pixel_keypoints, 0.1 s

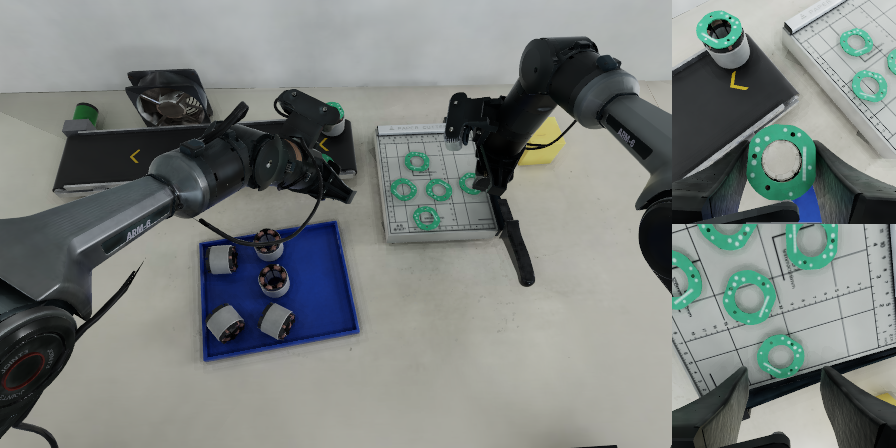R 235 -89 659, -5 41 91, 24 -88 41, 52. L -25 -80 627, 31 -4 95, 83 50 -25, 43. Camera 589, 0 -46 -89

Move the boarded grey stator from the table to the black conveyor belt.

R678347500643448499647389502 L441382531489411529459387525
